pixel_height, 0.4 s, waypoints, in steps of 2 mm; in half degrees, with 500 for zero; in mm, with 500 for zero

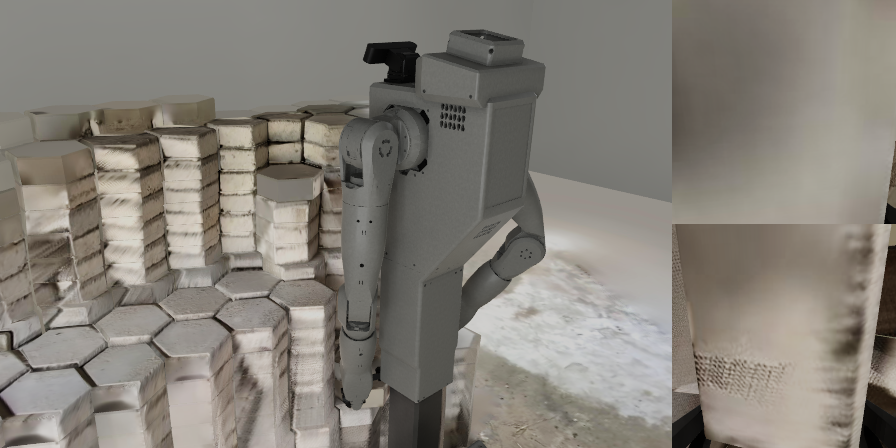R 190 1157 1848, -83 54 15, -52 -84 18, 78. L 70 1187 1758, 5 23 97, 28 93 -24, 78. Camera 1836, 0 34 94, 100 0 0

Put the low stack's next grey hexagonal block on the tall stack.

R389352335500500500461 L356370327499501501459
